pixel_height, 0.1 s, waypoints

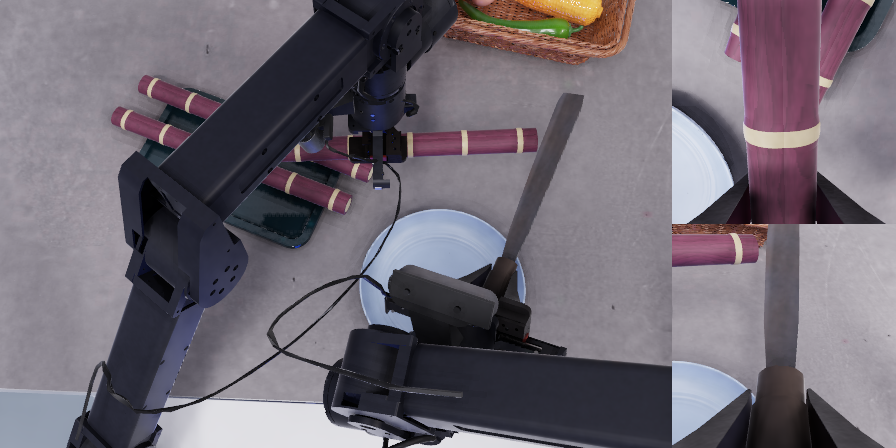R 113 680 201, 48 46 75, 87 -27 -40, 26. L -2 728 377, 0 100 -1, 2 1 100, 28. Camera 852, -7 93 36, 100 7 0

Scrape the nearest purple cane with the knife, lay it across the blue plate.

R500279171500500500474 L378148122500499501472
